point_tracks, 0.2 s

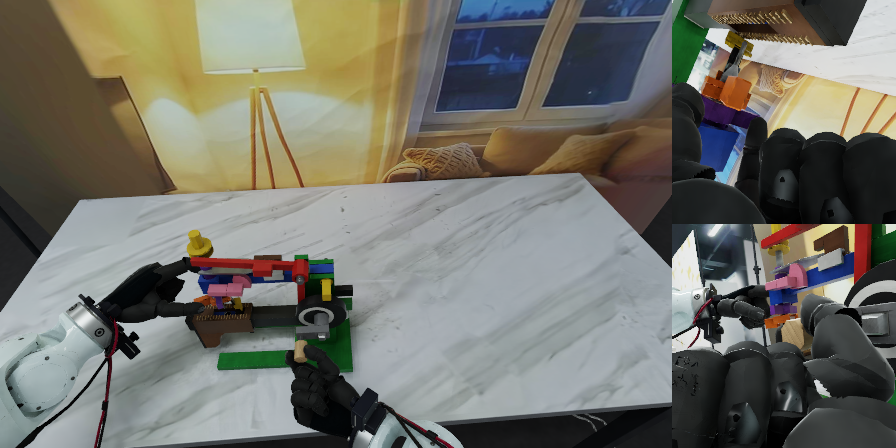R -57 202 575, -27 -92 29, 89 -36 -29, 15, tips 22 -131 198, 27 -142 195, -1 -111 118, 8 -116 107, 22 -114 97. L -237 123 640, 94 22 24, 2 -78 63, 45, tips -23 128 201, -11 173 196, -10 125 107, -2 127 93, 8 125 80. Camera 704, -2 -72 -70
0: (319.8, 433.8, 0.540)
1: (290.8, 354.4, 0.580)
2: (309.6, 348.8, 0.570)
3: (0.022, -0.131, 0.198)
4: (0.027, -0.142, 0.195)
5: (-0.001, -0.111, 0.118)
6: (0.008, -0.116, 0.107)
7: (0.022, -0.114, 0.097)
10: (128.2, 281.2, 0.611)
11: (206.4, 277.7, 0.661)
12: (197.0, 310.8, 0.620)
13: (-0.023, 0.128, 0.201)
14: (-0.011, 0.173, 0.196)
15: (-0.010, 0.125, 0.107)
16: (-0.002, 0.127, 0.093)
17: (0.008, 0.125, 0.080)

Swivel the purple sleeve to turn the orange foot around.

0: (319.7, 433.8, 0.540)
1: (294.7, 353.2, 0.578)
2: (305.5, 350.0, 0.572)
3: (0.021, -0.131, 0.199)
4: (0.027, -0.143, 0.195)
10: (134.5, 276.5, 0.620)
11: (211.2, 275.7, 0.664)
12: (200.6, 307.0, 0.621)
13: (-0.023, 0.128, 0.202)
14: (-0.011, 0.174, 0.196)
